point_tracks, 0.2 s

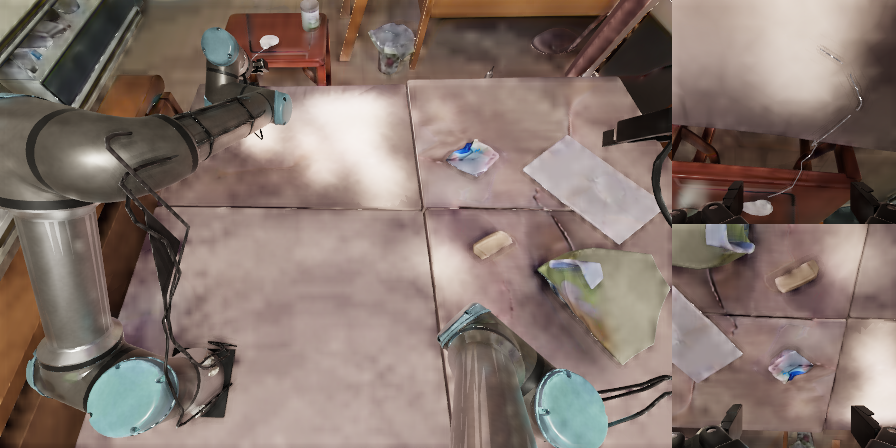R 445 -127 395, 5 -9 99, -100 2 5, 88. L -295 -506 892, -10 -34 93, -99 14 -6, 87. Camera 756, -1 -43 -90
0: (761.4, 111.2, 0.275)
1: (675.4, 136.9, 0.392)
2: (598.6, 139.6, 0.398)
10: (239.2, 64.8, 0.779)
11: (231.5, 74.4, 0.889)
12: (263.8, 70.7, 0.895)

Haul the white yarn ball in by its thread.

10: (244.9, 73.7, 0.822)
11: (236.5, 81.3, 0.930)
12: (267.3, 77.5, 0.936)
